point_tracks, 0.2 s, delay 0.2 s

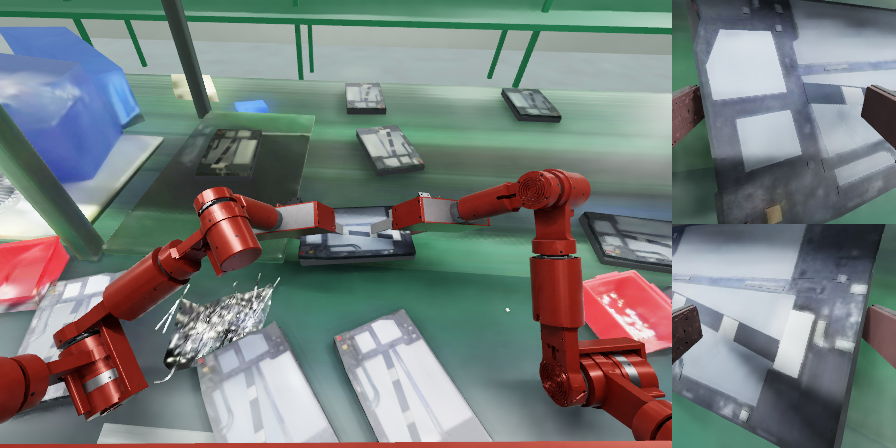R 127 11 689, -47 19 86, 88 4 47, 94. L -40 17 690, 39 14 91, 92 -11 -37, 94. Base. Head 0 45. Camera 569, 0 -71 -71
0: (436.3, 217.8, 0.585)
1: (373.1, 228.3, 0.662)
2: (415.3, 230.0, 0.716)
10: (288.6, 223.9, 0.580)
11: (342.2, 229.0, 0.668)
12: (294.6, 234.5, 0.711)
base: (0.000, 0.000, 0.000)
head: (0.000, 0.784)

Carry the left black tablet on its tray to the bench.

0: (447.7, 208.8, 0.554)
1: (380.1, 220.8, 0.631)
2: (423.6, 223.3, 0.684)
10: (291.9, 214.9, 0.550)
11: (347.6, 221.5, 0.638)
12: (297.5, 227.7, 0.680)
head: (0.000, 0.781)
